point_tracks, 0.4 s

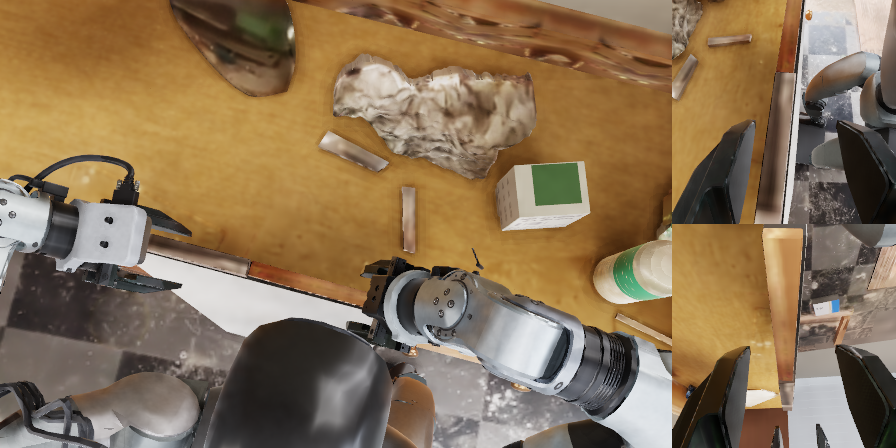R 23 75 701, -46 4 89, -30 93 -20, 46. L -157 34 692, 76 25 60, -17 97 -19, 46. Camera 897, 0 -18 -98
0: (430.0, 307.9, 0.594)
1: (369.3, 268.5, 0.707)
2: (349.8, 331.8, 0.694)
10: (52.7, 228.8, 0.620)
11: (168.3, 292.1, 0.686)
12: (182.4, 226.1, 0.698)

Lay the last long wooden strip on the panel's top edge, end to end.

0: (445.7, 317.5, 0.593)
1: (384.0, 272.8, 0.705)
2: (364.6, 336.4, 0.695)
10: (52.6, 229.0, 0.620)
11: (168.2, 292.4, 0.686)
12: (182.3, 226.4, 0.698)
